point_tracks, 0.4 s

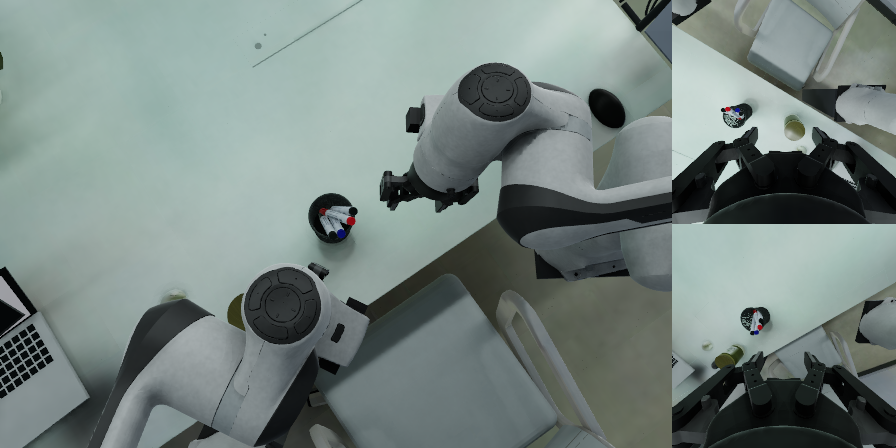R 125 -32 881, -11 31 94, 99 4 10, 65. L -53 133 831, -2 18 98, -44 88 -17, 85. Camera 1159, 1 -16 -99
0: (438.2, 172.8, 0.768)
1: (389.7, 202.1, 0.877)
2: (443.0, 204.5, 0.886)
10: (295.3, 312.1, 0.713)
11: (283.4, 347.5, 0.822)
12: (315.5, 282.4, 0.840)

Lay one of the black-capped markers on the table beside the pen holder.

0: (422.5, 149.0, 0.842)
1: (379.2, 191.2, 0.934)
2: (404.8, 195.8, 0.945)
10: (246.5, 344.2, 0.697)
11: (240.9, 375.9, 0.806)
12: (274.7, 309.0, 0.824)
